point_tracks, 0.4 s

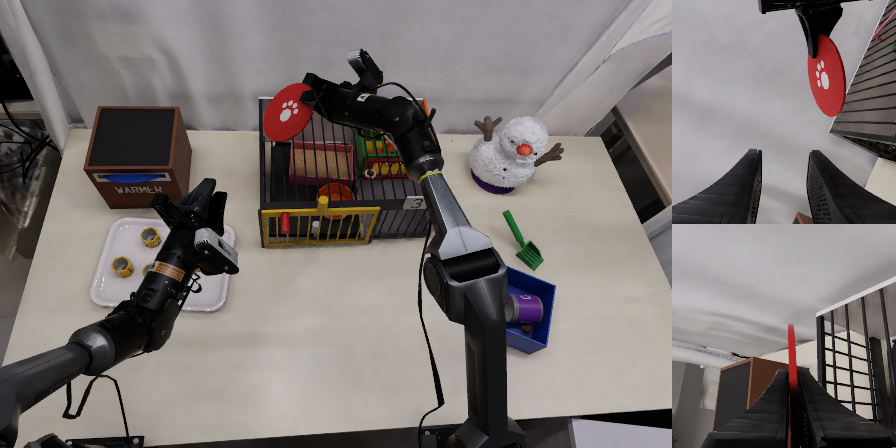R -50 -238 812, -72 -33 62, 53 31 79, 4. L -193 -49 677, 30 -84 45, 32 53 78, 25. Camera 867, 10 -48 -87
0: (356.8, 108.4, 0.738)
1: (305.7, 94.7, 0.802)
2: (313.0, 101.5, 0.821)
10: (178.2, 260.0, 0.624)
11: (221.0, 201.2, 0.695)
12: (205.4, 184.4, 0.660)

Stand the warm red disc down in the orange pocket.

0: (388.5, 98.0, 0.745)
1: (343.1, 80.4, 0.818)
2: (349.8, 85.1, 0.833)
10: (178.2, 260.0, 0.624)
11: (221.1, 201.4, 0.696)
12: (205.2, 184.2, 0.660)
